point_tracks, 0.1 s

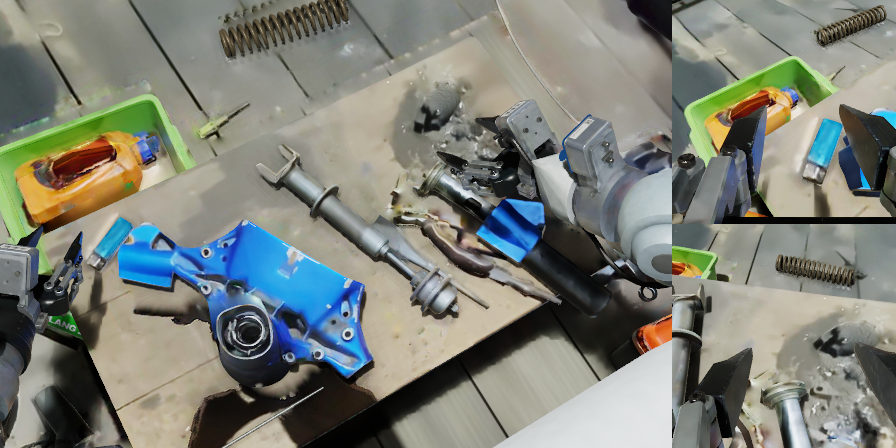R 153 -104 916, -53 -35 77, 74 -63 22, 66. L -328 14 891, 6 -62 78, 99 13 3, 46. Camera 967, 0 -34 -94
0: (533.3, 167.8, 0.823)
1: (436.3, 160.3, 0.907)
2: (486.1, 117.5, 0.925)
10: (19.6, 307.7, 0.797)
11: (86.9, 239.8, 0.892)
12: (31.1, 232.5, 0.890)

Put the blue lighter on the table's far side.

0: (587.1, 213.6, 0.817)
1: (484.9, 209.4, 0.902)
2: (531.0, 162.9, 0.922)
10: (8.9, 299.7, 0.809)
11: (89.9, 250.5, 0.910)
12: (39.0, 234.4, 0.912)
